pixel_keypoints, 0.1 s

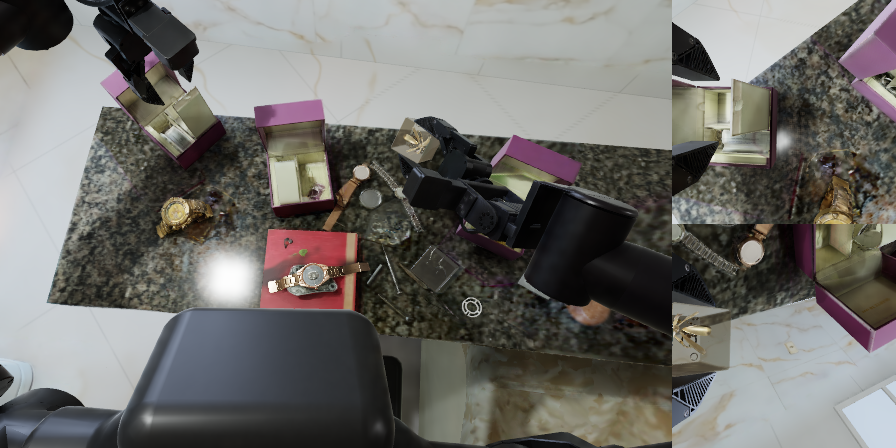R 135 -144 745, -38 -58 72, 36 -81 -46, 59. L -276 -230 719, 0 30 95, -66 71 -22, 55. Camera 761, -1 -29 -96

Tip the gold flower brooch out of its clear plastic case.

R614421508571395509586339506 L304213488317314489354268491
